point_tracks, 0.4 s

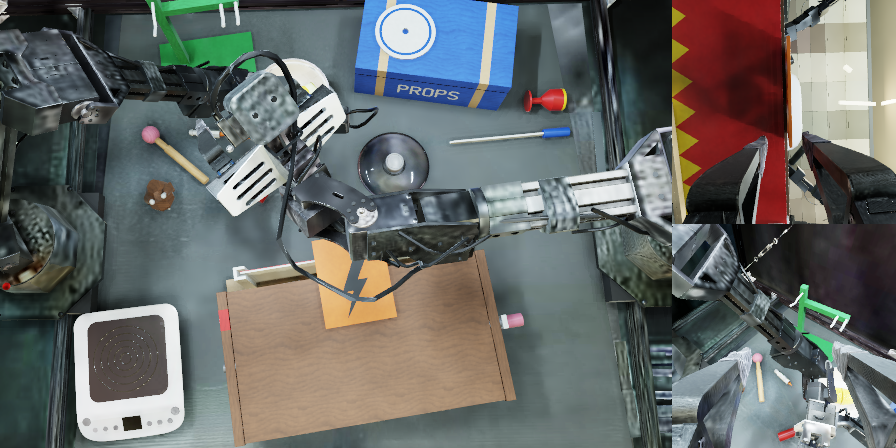R -112 -124 649, -63 -60 49, 74 -66 13, 63. L -28 2 849, 49 86 -16, 0 -19 -98, 27. Camera 949, -1 -21 -98
0: (297.4, 169.7, 0.590)
1: (199.5, 131.4, 0.643)
2: (259.2, 81.2, 0.654)
10: (274.6, 152.9, 0.869)
11: (315.3, 222.3, 0.826)
12: (316.3, 228.7, 0.873)

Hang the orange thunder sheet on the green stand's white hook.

0: (297.4, 169.6, 0.590)
1: (199.4, 131.4, 0.643)
2: (259.3, 81.1, 0.654)
10: (281.8, 163.4, 0.866)
11: (323.0, 233.5, 0.823)
12: (323.5, 239.4, 0.869)
